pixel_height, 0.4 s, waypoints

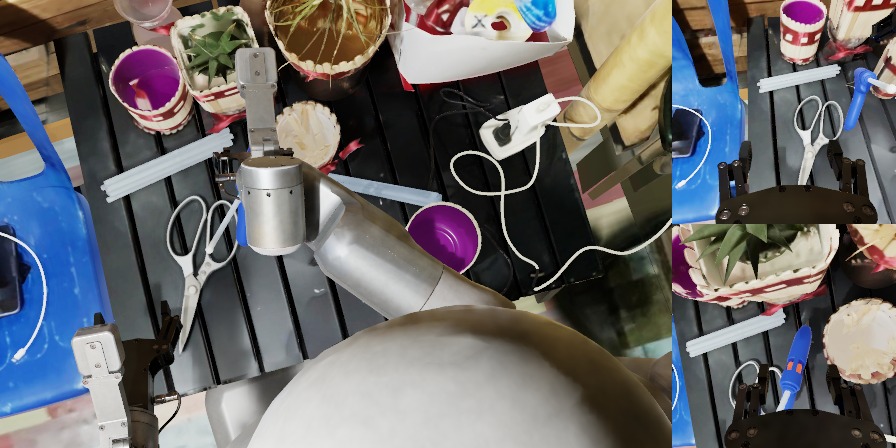R -102 1107 267, -17 90 41, 99 14 9, 53. L -234 1073 64, -14 57 81, 98 -2 18, 69. Camera 1267, 0 99 16, 100 0 0

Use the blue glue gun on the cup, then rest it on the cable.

R240156158498501500499
